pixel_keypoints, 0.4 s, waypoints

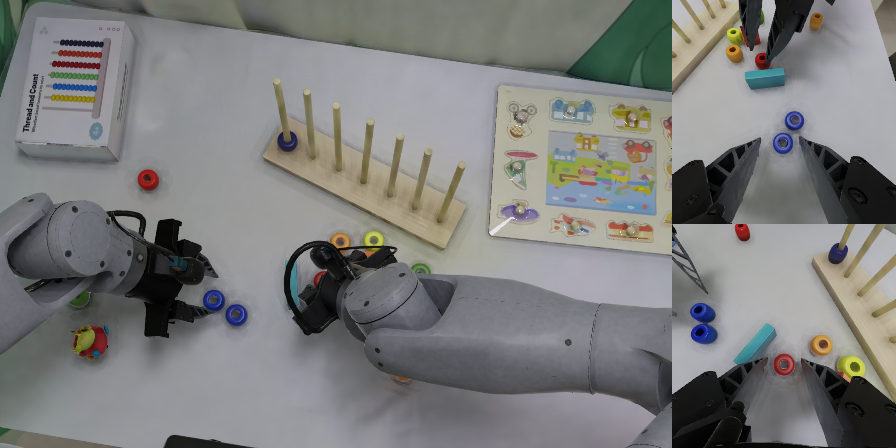R -15 69 1082, -31 -12 94, 78 -61 18, 39. L -165 89 1070, 50 27 82, -5 96 -28, 44. Camera 1092, 0 -28 -96

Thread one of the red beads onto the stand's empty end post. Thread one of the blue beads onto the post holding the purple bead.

R519612519472603517504565516 L313585525374648523378581522
